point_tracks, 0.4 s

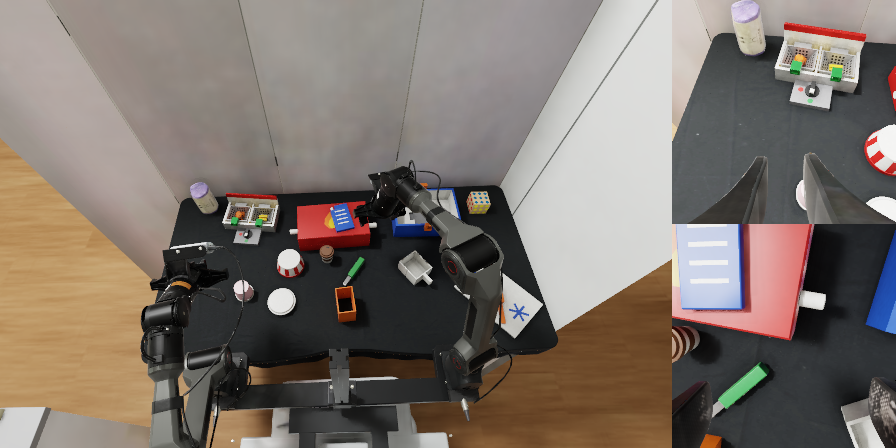R 118 -16 1042, -12 40 91, 96 -19 21, 84. L -329 100 853, -10 -30 95, 99 -13 7, 19. Camera 1042, -3 -55 -83
0: (386.7, 199.7, 0.933)
1: (359.6, 222.0, 1.032)
2: (392.8, 215.4, 1.053)
10: (183.3, 289.5, 0.739)
11: (206.7, 264.5, 0.854)
12: (190.1, 266.9, 0.852)

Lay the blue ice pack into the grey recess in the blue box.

0: (364.4, 196.2, 0.941)
1: (341.3, 215.5, 1.047)
2: (374.8, 208.3, 1.062)
10: (183.4, 289.5, 0.739)
11: (207.0, 264.5, 0.854)
12: (189.9, 266.9, 0.852)
